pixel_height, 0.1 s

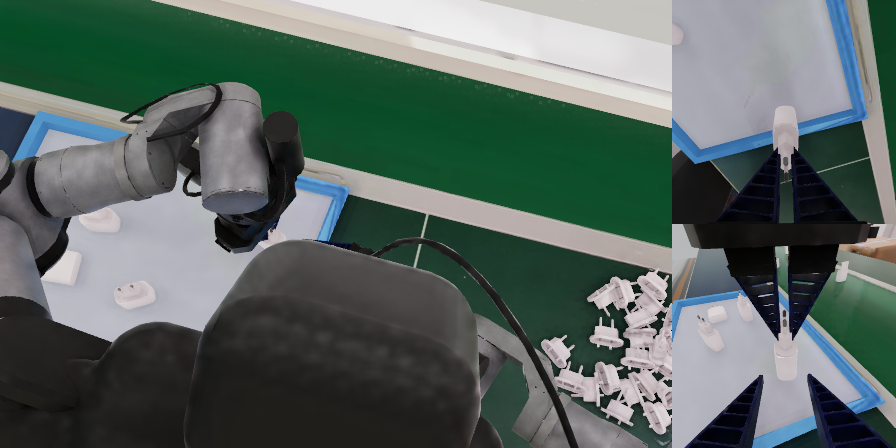R -53 1044 253, -76 33 57, 60 1 80, 46. L -92 1023 284, 1 100 -1, 60 0 80, 12. Camera 1167, 0 96 28, 100 0 0

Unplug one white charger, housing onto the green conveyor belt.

R297257123 L266229145501500501488
